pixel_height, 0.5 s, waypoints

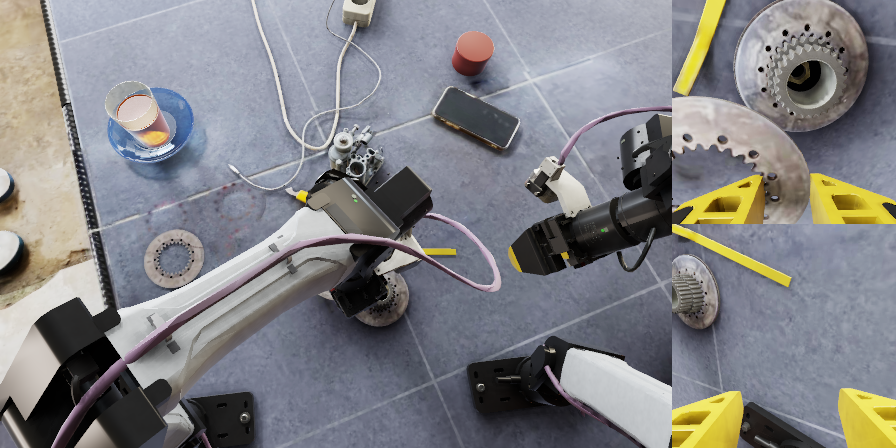R 265 582 144, -46 88 -6, 82 45 35, 49. L 21 615 102, 5 99 -9, 49 -10 -87, 22. Camera 694, 0 95 30, 100 0 0

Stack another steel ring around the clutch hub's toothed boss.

R529253111500500500499 L392305084495497496495
